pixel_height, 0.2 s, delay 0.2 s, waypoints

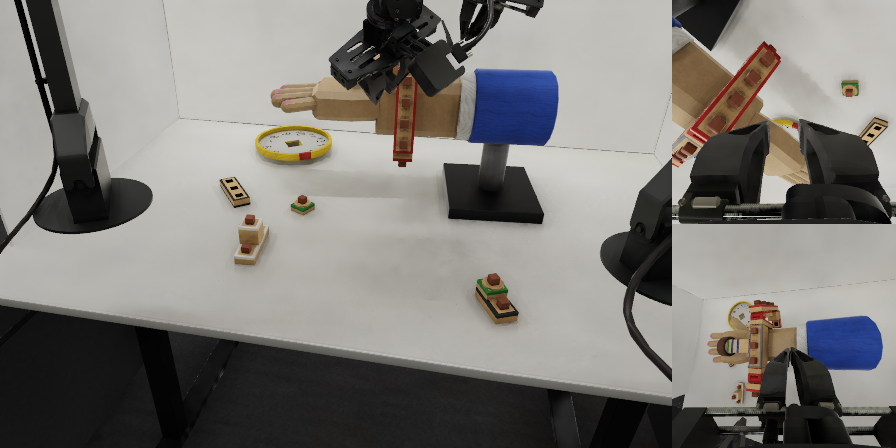R 207 174 870, -14 81 57, 96 26 -13, 0. L 62 224 737, 3 83 55, -79 36 -50, 21. Camera 476, 0 52 86, 100 0 0

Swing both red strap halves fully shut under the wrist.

R441024304498500486500 L394120207547523546499
